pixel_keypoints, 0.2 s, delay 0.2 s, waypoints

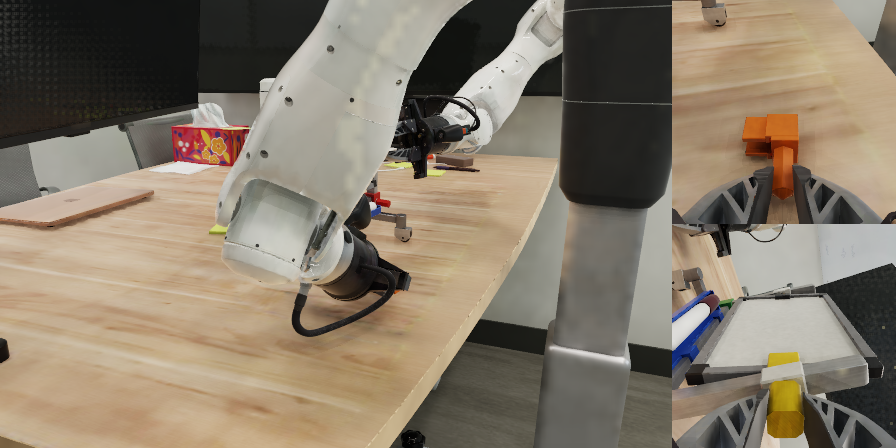R 81 -138 973, -71 24 -66, -18 -97 -16, 18. L 58 84 717, 48 33 81, 82 16 -55, 10. Camera 294, 0 -96 -27

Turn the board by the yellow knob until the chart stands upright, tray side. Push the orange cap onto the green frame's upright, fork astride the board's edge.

R582357502548388497541377507 L500559500550599503537593496
